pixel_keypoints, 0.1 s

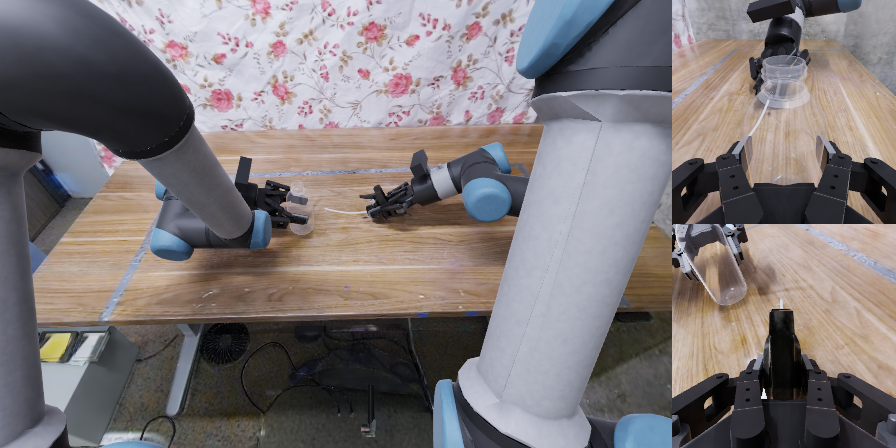R 104 -39 796, -81 33 49, 28 -52 80, 30. L -81 -34 743, 94 18 29, 8 71 -70, 56. Camera 575, -1 -70 -72

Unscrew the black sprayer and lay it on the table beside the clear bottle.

R585452500540482515542476485 L414463506466486525466471487
